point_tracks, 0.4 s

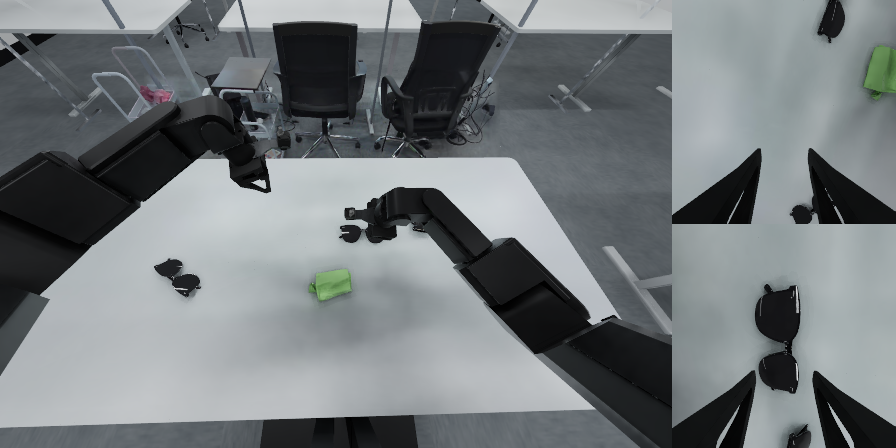R 105 8 597, -21 28 94, 3 -96 29, 56. L -175 -103 495, 19 43 88, 30 83 -47, 44. Base. Camera 590, 1 -50 -87
0: (389.7, 213.5, 0.485)
1: (371.5, 239.2, 0.586)
2: (371.0, 214.8, 0.608)
10: (233.8, 144.3, 0.389)
11: (266.7, 192.1, 0.480)
12: (263.1, 172.9, 0.510)
base: (0.000, 0.000, 0.000)

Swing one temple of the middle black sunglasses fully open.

0: (387.1, 213.7, 0.484)
1: (369.0, 239.8, 0.584)
2: (368.3, 214.8, 0.607)
10: (233.7, 144.5, 0.391)
11: (266.4, 192.5, 0.481)
12: (262.8, 173.3, 0.512)
